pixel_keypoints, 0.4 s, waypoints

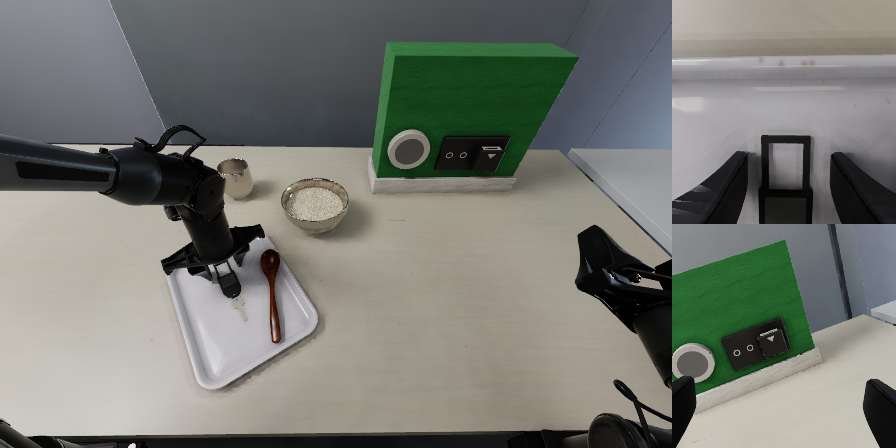R 327 35 314, 21 -69 69, 92 38 10, 97. L -212 78 535, -11 62 78, 84 -36 40, 47. Camera 459, 2 -70 -71

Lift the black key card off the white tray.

R863718500 L372509509391562490381568526
